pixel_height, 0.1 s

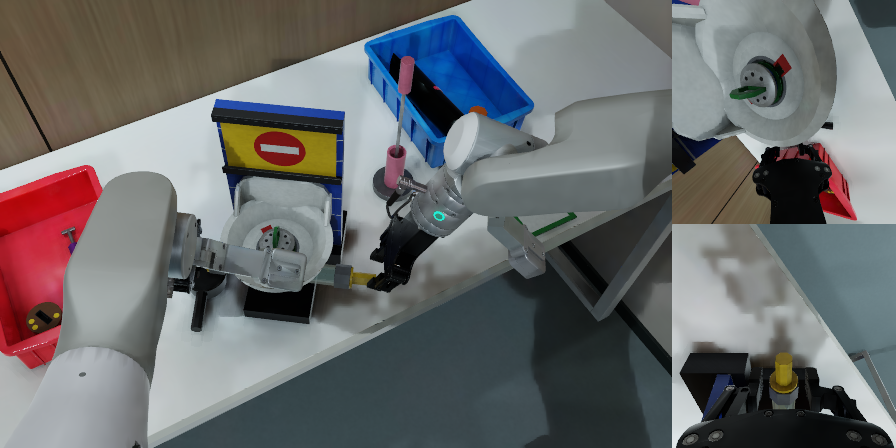R 60 739 439, -37 93 5, -13 0 -99, 34. L -177 740 453, -3 88 48, -12 47 -88, 31. Camera 830, 0 83 56, 100 0 0

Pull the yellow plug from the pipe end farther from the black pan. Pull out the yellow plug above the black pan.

R379268089500500500499 L192259087500500500501
